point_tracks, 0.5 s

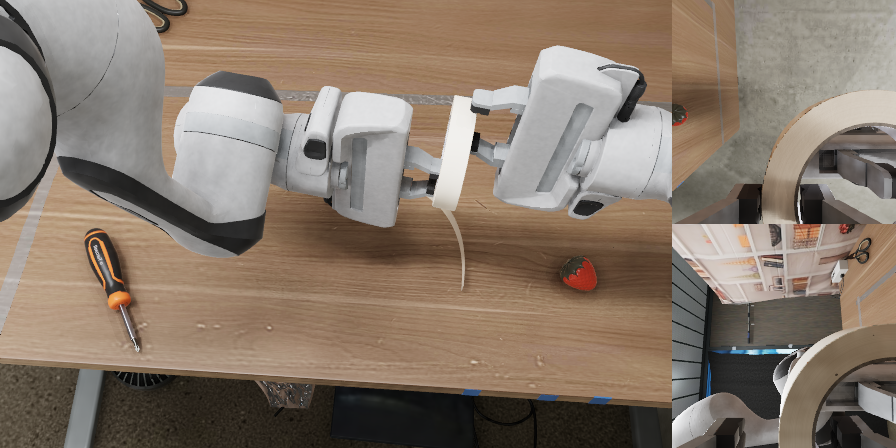R 136 -97 673, -98 -19 10, -1 50 87, 48. L 109 -50 763, 97 19 -11, 0 -50 -86, 21. Camera 869, 0 -50 -86
0: (603.2, 146.2, 0.661)
1: (484.2, 100.4, 0.643)
2: (470.9, 144.6, 0.702)
10: (328.6, 158.4, 0.776)
11: (437.6, 167.6, 0.745)
12: (433.0, 188.7, 0.780)

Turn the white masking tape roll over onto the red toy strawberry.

0: (596.1, 148.7, 0.664)
1: (472.6, 118.5, 0.667)
2: (468.5, 134.5, 0.689)
10: (328.6, 158.3, 0.776)
11: (436.4, 173.2, 0.754)
12: (434.2, 183.4, 0.771)
